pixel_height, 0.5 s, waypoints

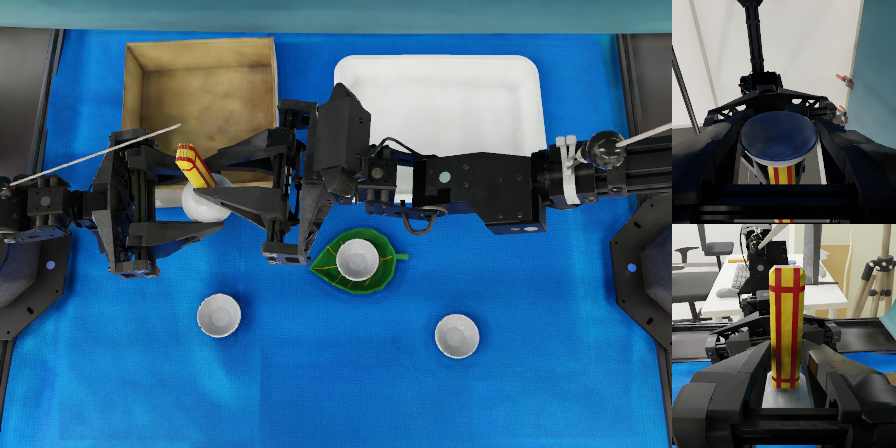R -118 530 201, -100 4 7, 7 1 100, 21. L -130 588 201, 100 0 9, -9 -4 100, 53. Camera 798, 0 96 28, 100 0 0

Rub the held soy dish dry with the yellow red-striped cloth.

R256210275495494469479 L211198210515499501460
